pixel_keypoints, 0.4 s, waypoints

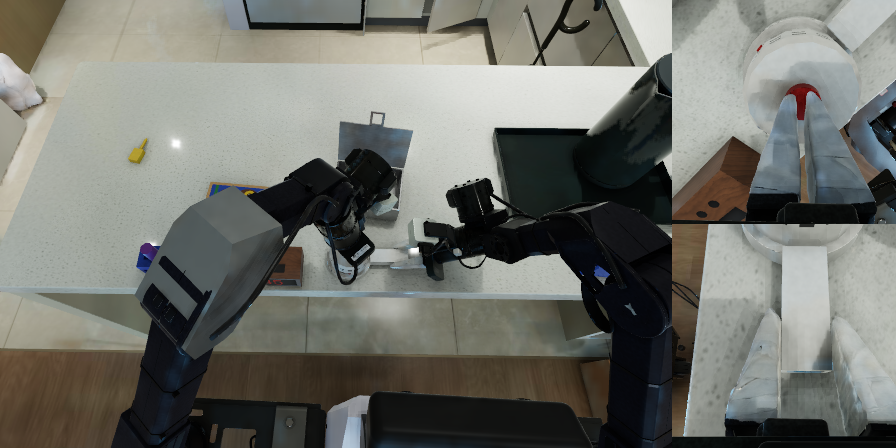R 116 61 718, -82 24 52, 0 -91 43, 26. L 25 32 667, 15 32 93, 64 69 -34, 3. Camera 691, 0 -43 -90

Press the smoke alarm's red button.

R623525500561554509561539494 L504498519516535517510525514
